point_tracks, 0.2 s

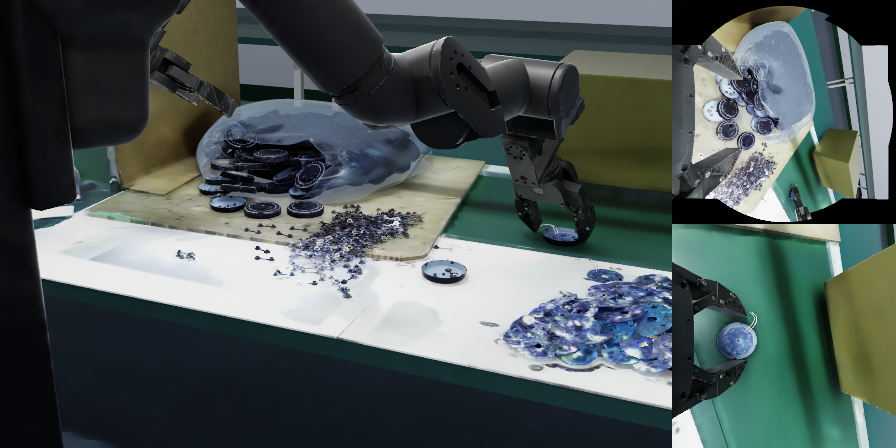R 372 13 1340, 36 60 71, 79 21 -58, 75. L -189 -191 1380, 63 40 67, 61 29 -74, 108. Camera 485, 0 -94 -35
0: (551.0, 185.1, 1.254)
1: (536.9, 225.6, 1.367)
2: (592.3, 238.2, 1.312)
10: (169.3, 72.9, 1.300)
11: (243.8, 117.4, 1.333)
12: (204.9, 103.4, 1.427)

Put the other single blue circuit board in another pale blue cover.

0: (551.7, 185.2, 1.254)
1: (537.3, 225.7, 1.367)
2: (593.4, 238.4, 1.311)
